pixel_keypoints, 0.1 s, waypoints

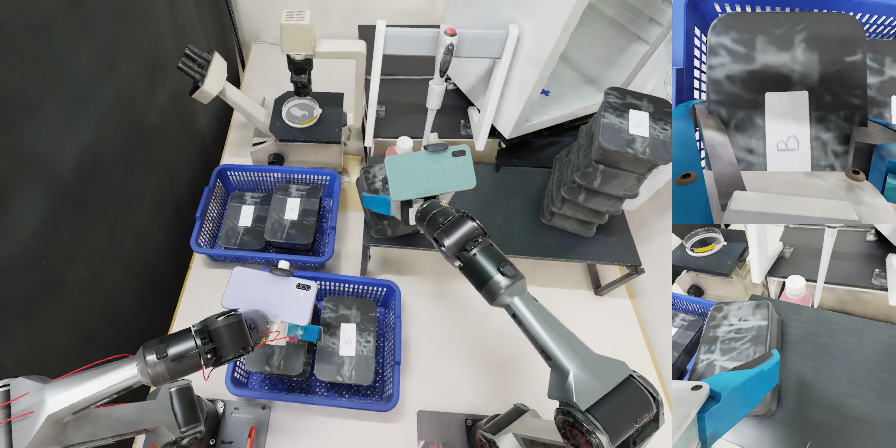R 122 -55 836, -15 -34 93, 98 -14 11, 108. L -107 211 813, 18 14 97, 98 1 -19, 121. Camera 915, 0 -53 -85

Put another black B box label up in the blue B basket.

R573479556525460547584444547 L428670521477659519421655516
